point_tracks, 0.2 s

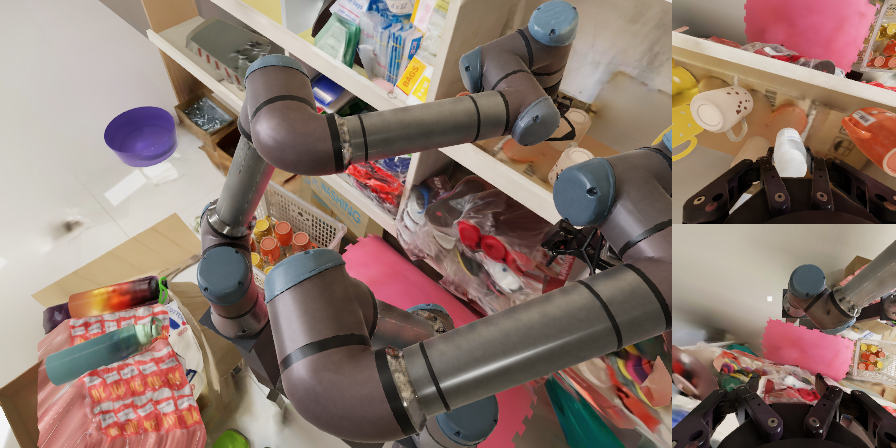R 420 86 725, -1 57 82, -88 -40 27, 88. L 461 -249 969, 31 29 90, -84 -35 41, 50. Camera 1723, 0 -57 -82
0: (612.4, 235.7, 0.626)
1: (606.4, 286.0, 0.710)
2: (543.4, 259.7, 0.739)
10: (538.6, 88.3, 0.861)
11: (516.5, 114.8, 0.983)
12: (547.6, 122.2, 0.955)

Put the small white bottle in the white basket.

0: (612.5, 235.6, 0.626)
1: (606.5, 285.9, 0.710)
2: (543.5, 259.6, 0.739)
10: (537.2, 87.8, 0.854)
11: (525.8, 115.5, 0.968)
12: (539.0, 118.6, 0.956)
